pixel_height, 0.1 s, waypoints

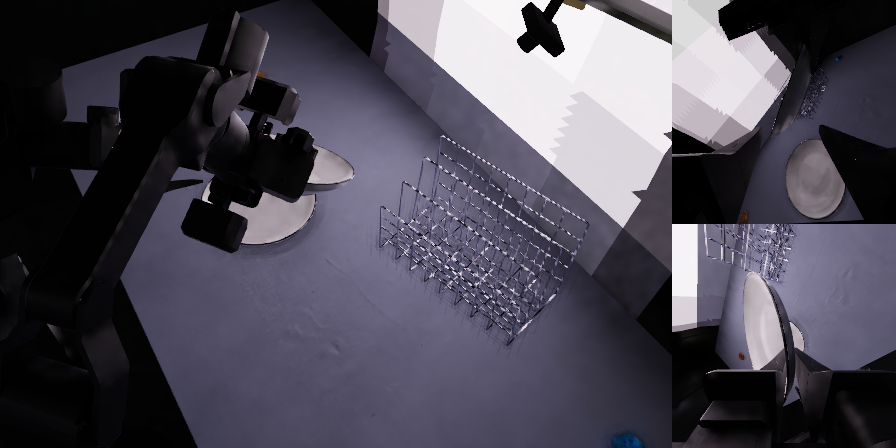R -88 558 522, 18 89 43, -37 46 -81, 5. L -176 574 587, 97 19 12, -5 68 -73, 66. Camera 791, 0 77 63, 100 0 0

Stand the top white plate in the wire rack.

R261182239502506503495 L195156224504504496499
